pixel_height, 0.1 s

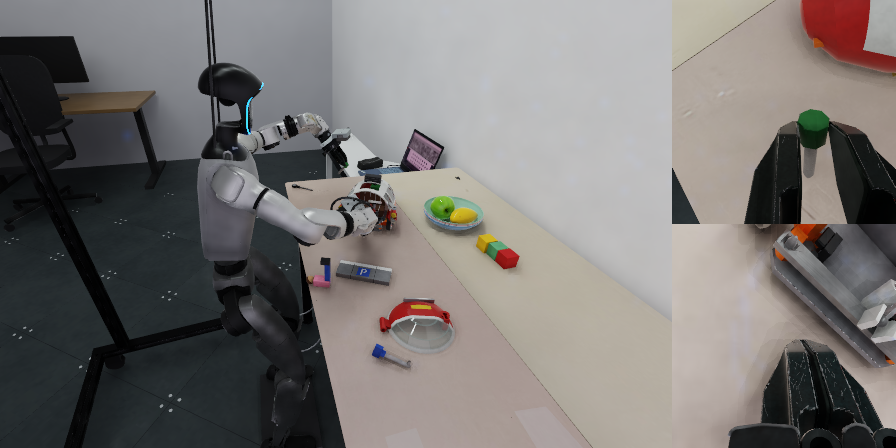R 80 564 871, 1 70 71, 86 -36 35, 0. L 33 457 1161, 61 78 -15, -34 9 -93, 16. Camera 587, 0 53 85, 100 0 0

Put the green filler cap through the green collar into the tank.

R361231024500500500500 L353158155490505480484
